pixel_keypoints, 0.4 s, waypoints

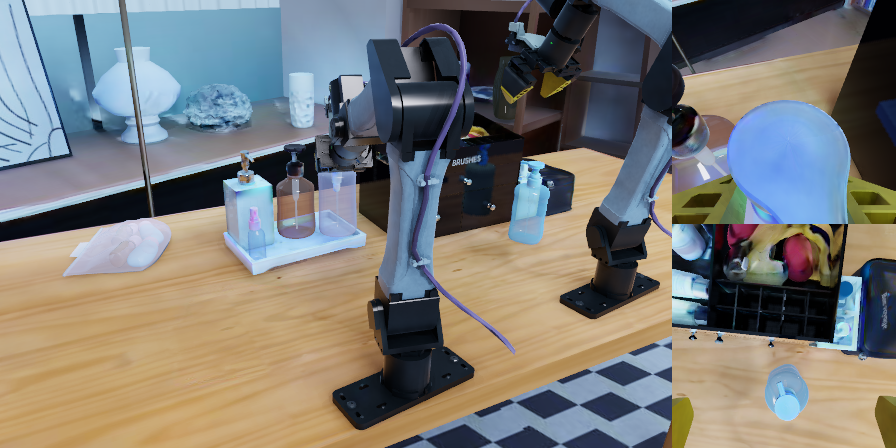R 383 -260 1073, -24 62 74, 85 -23 47, 93. L 2 -124 1065, -15 11 98, 98 -7 16, 36. Camera 503, 0 -91 -41

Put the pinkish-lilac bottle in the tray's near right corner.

R724227500 L511385513508400510498401516
